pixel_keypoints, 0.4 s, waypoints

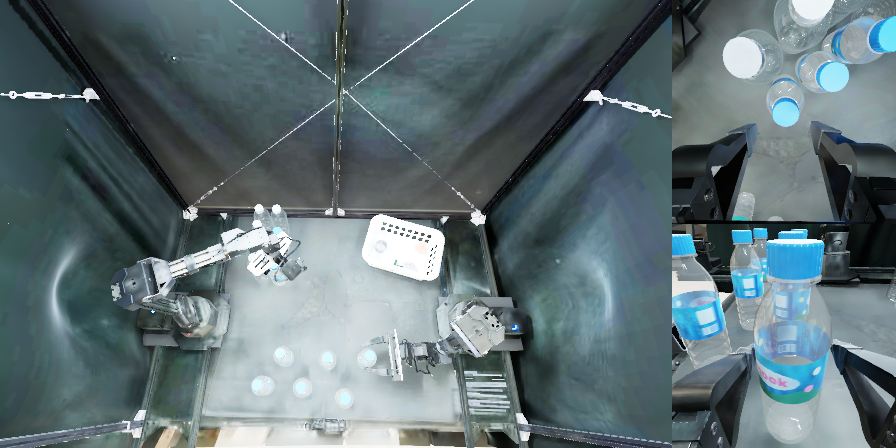R 92 425 1086, -100 7 -2, -7 -91 42, 63. L -202 126 1102, -4 43 90, 63 -69 36, 47. Camera 1252, 2 -45 -90

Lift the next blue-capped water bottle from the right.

R565695496528713500526688487 L442541483453548487439576482
